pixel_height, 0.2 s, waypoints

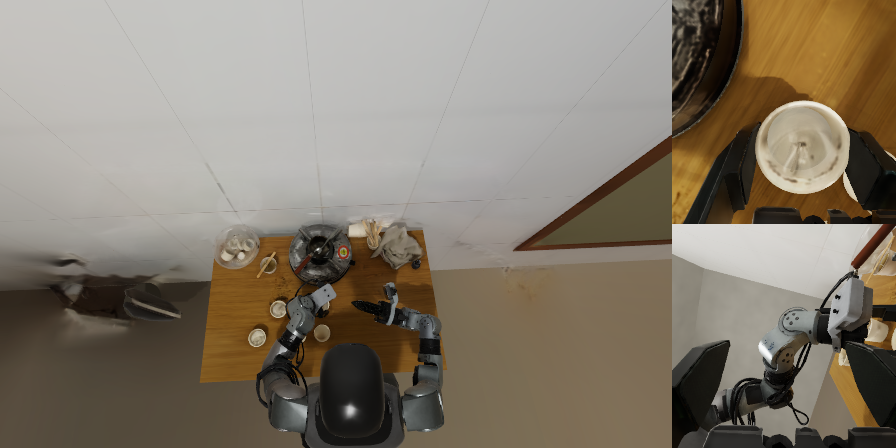R 55 968 192, -95 -16 25, -11 97 22, 81. L -54 1130 223, 37 90 22, 53 -1 -85, 54. Camera 1166, -1 91 42, 100 1 0

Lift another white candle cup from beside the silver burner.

R359306198500504501501 L323303075512504484472
